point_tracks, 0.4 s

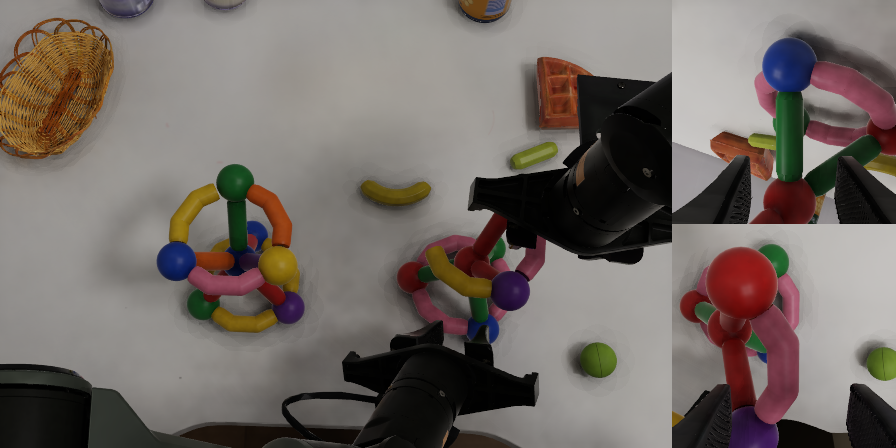R 177 11 648, -5 28 96, 99 15 0, 50. L 112 105 723, 40 -34 85, -91 -4 41, 36. Camera 805, -1 -36 -93
0: (607.8, 189.8, 0.533)
1: (510.5, 230.5, 0.648)
2: (595.1, 243.7, 0.648)
10: (418.4, 410.8, 0.621)
11: (430.1, 336.1, 0.734)
12: (490.2, 342.5, 0.711)

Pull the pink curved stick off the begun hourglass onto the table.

0: (608.3, 189.5, 0.533)
1: (510.7, 230.3, 0.648)
2: (595.4, 243.6, 0.648)
10: (435.5, 381.0, 0.652)
11: (444.1, 314.3, 0.766)
12: (502.6, 319.0, 0.742)
